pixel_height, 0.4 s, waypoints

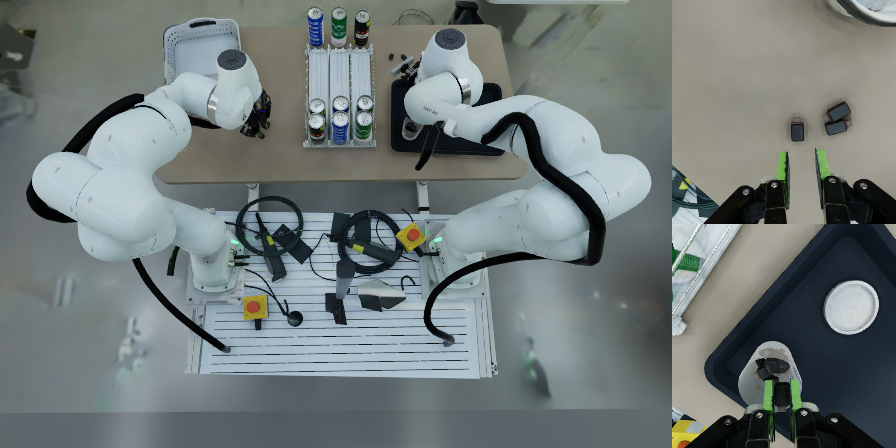R 257 1055 615, -1 100 0, 76 0 65, 14. L -244 1099 591, 0 100 0, 53 0 85, 28. Camera 1151, 0 97 24, 100 0 0

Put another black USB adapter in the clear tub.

R417117090500501500515 L260133023500500500499
